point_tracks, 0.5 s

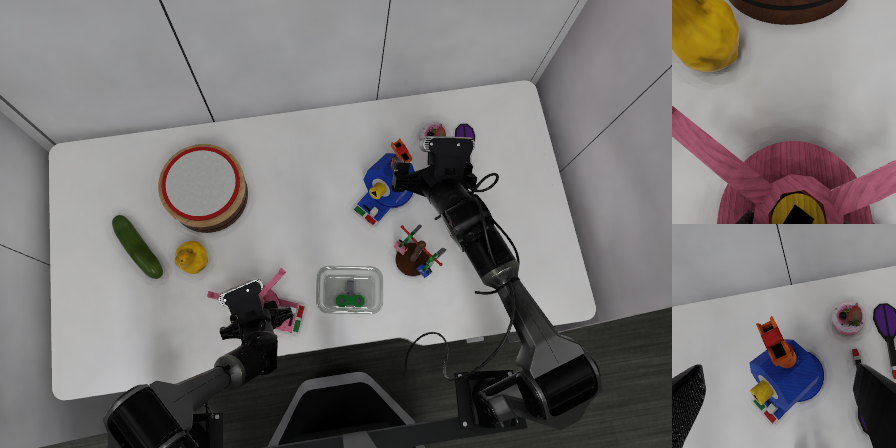R 157 -109 1032, -18 -48 86, 98 -1 20, 89. L -169 180 1191, -17 -19 97, 95 -30 11, 44. Camera 1257, 0 -27 -96
0: (445.2, 192.6, 0.929)
1: (393.4, 163.8, 1.021)
2: (450.5, 164.1, 1.043)
10: (257.4, 331.1, 1.075)
11: (270.0, 305.1, 1.195)
12: (240.5, 314.8, 1.188)

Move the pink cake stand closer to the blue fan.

0: (445.2, 192.6, 0.929)
1: (393.2, 163.8, 1.021)
2: (450.7, 164.2, 1.043)
10: (255.7, 327.7, 1.048)
11: (264.4, 301.3, 1.165)
12: (243.3, 308.3, 1.161)
